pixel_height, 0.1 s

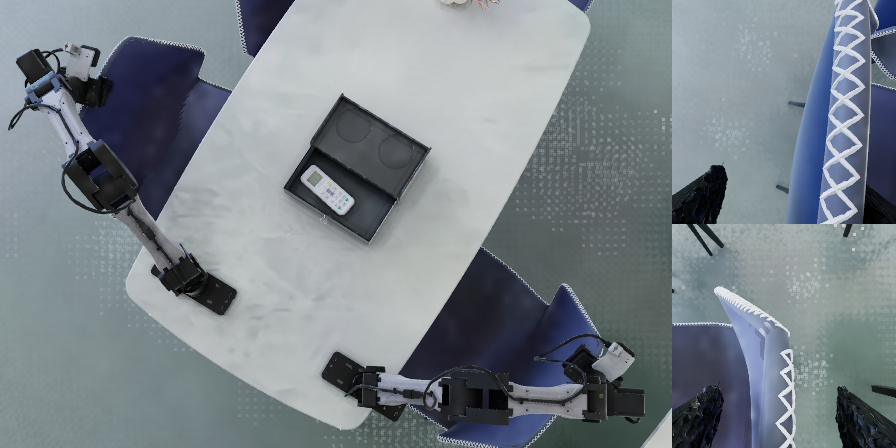R 563 1767 -4, 30 83 48, 77 8 -63, 65. L -557 1773 633, 26 84 47, 94 -12 -31, 65. Camera 1835, 0 99 17, 100 0 0

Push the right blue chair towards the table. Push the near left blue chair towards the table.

R595354065497502500501 L095089078501502500501
